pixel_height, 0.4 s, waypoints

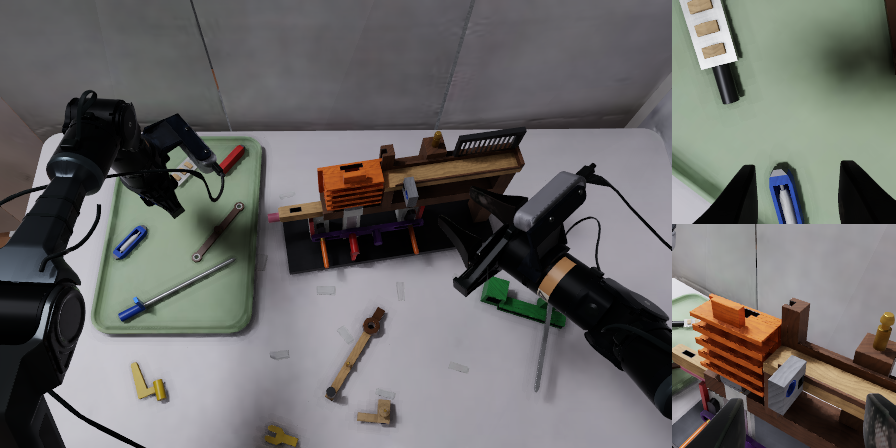R 157 598 290, -63 27 73, 75 -5 66, 51. L -278 747 398, -2 99 13, 66 11 -74, 35. Camera 864, 0 91 41, 100 0 0

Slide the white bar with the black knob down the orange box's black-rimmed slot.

R457210273502497503501 L151182066500472483499
